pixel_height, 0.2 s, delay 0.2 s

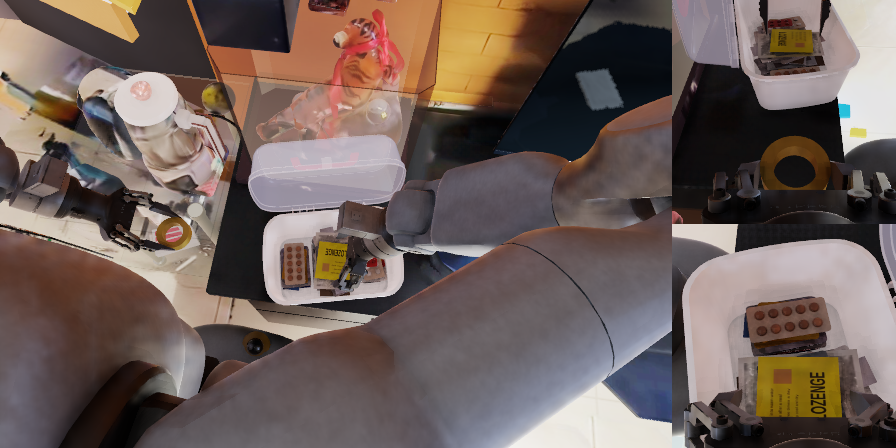R -1 839 243, -40 92 5, 11 0 99, 93. L -297 766 276, 68 73 -6, -9 0 -100, 60. Camera 908, 0 93 36, 100 0 0

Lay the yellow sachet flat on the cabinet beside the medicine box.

R334261063500499500495 L173233142500500500492
